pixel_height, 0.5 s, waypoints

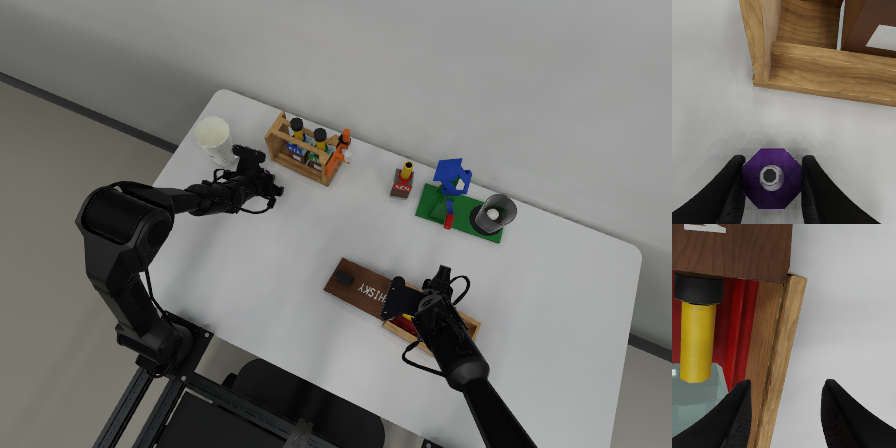R 195 769 117, 20 93 31, 30 -36 88, 35. L -179 842 432, 21 77 60, 95 0 -33, 25. Camera 869, 0 94 34, 100 0 0

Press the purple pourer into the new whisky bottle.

R443273098528465496501 L269172060499504498475
